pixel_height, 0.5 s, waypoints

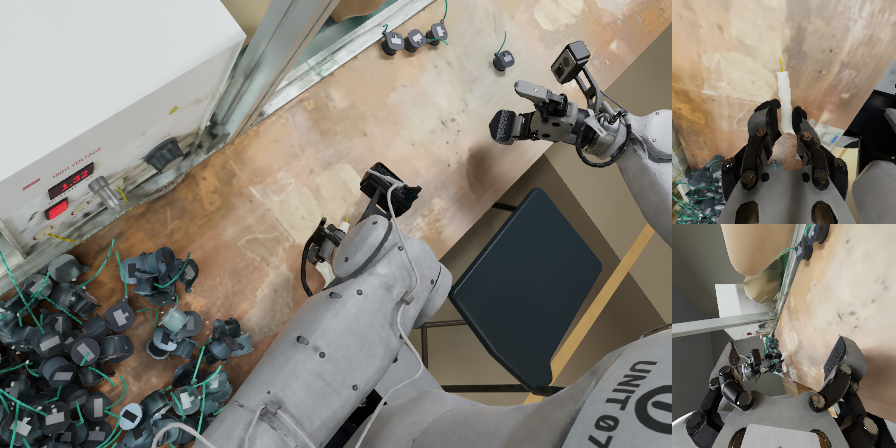R 563 645 368, -88 38 29, 37 93 -7, 120. L 302 712 123, 15 96 23, 83 0 -56, 15. Camera 764, 39 90 21, 92 -40 0

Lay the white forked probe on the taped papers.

R499105120500500500500 L340293054500550500485
